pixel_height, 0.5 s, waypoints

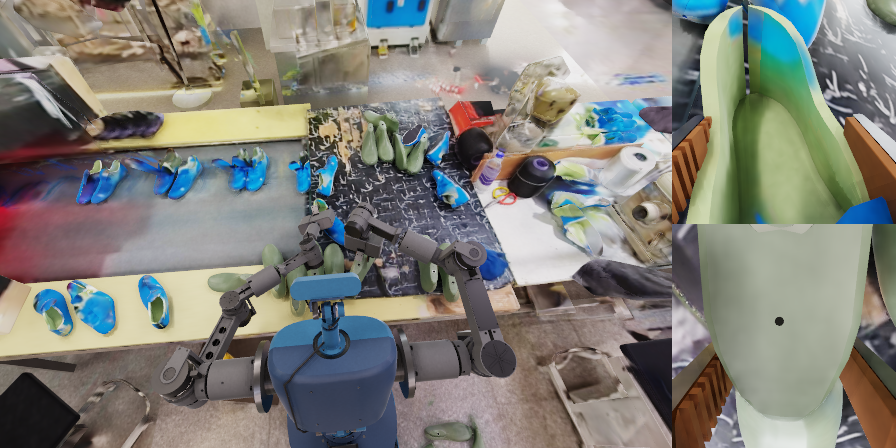R 77 1045 492, 2 100 -8, -92 5 39, 41. L -89 1056 719, 12 54 83, 94 -34 9, 53. Camera 1138, -2 85 53, 100 3 0

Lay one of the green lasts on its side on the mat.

R379245160496473529459 L297201148501481500459
